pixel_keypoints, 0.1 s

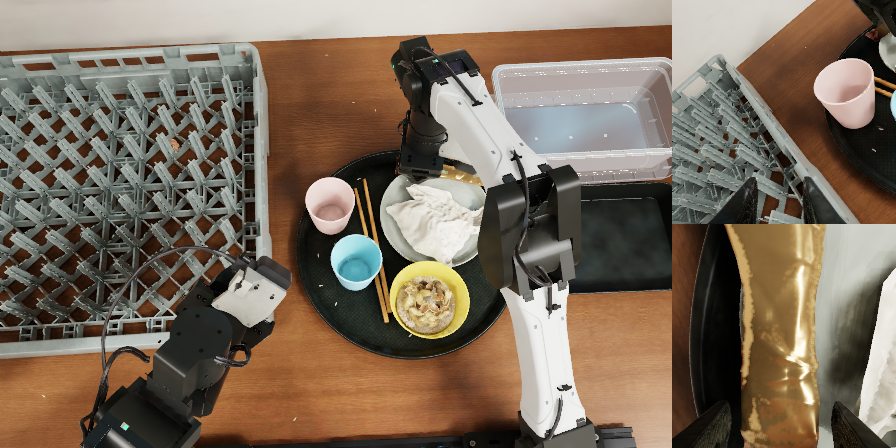R 137 -98 948, 1 37 93, -15 92 -37, 48. L -110 52 707, 22 -68 70, 79 54 27, 23. Camera 885, 0 -37 -93

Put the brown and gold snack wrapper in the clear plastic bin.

R589360503581389503578445501 L377679500426574499401550501
